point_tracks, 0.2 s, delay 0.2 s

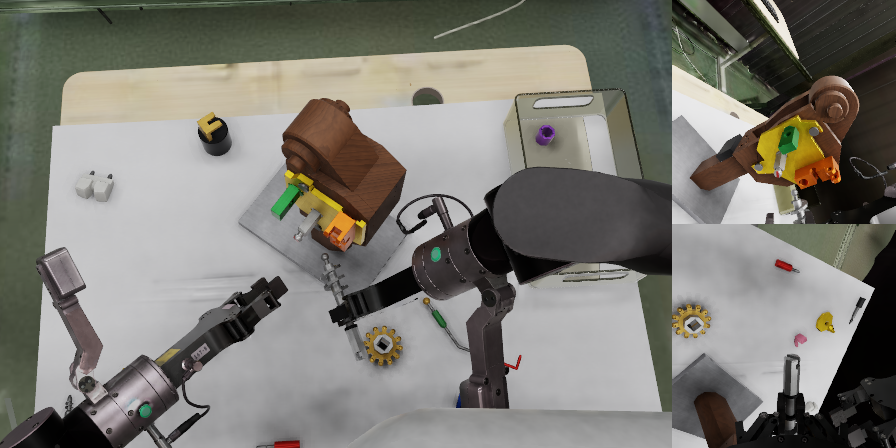R 15 96 776, -57 38 73, -74 14 -66, 9. L -75 71 764, 68 -56 47, 51 -10 -86, 30. Camera 964, 0 -32 -95
0: (424.3, 278.0, 0.689)
1: (359.6, 311.2, 0.786)
2: (340.0, 317.1, 0.767)
10: (174.3, 366.4, 0.707)
11: (274.7, 291.5, 0.742)
12: (254.7, 292.3, 0.785)

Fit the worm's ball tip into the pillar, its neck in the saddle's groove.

0: (424.1, 277.9, 0.689)
1: (356.2, 312.0, 0.782)
2: (342.5, 316.1, 0.769)
10: (200.3, 409.0, 0.701)
11: (303.3, 334.8, 0.734)
12: (286.0, 338.9, 0.779)
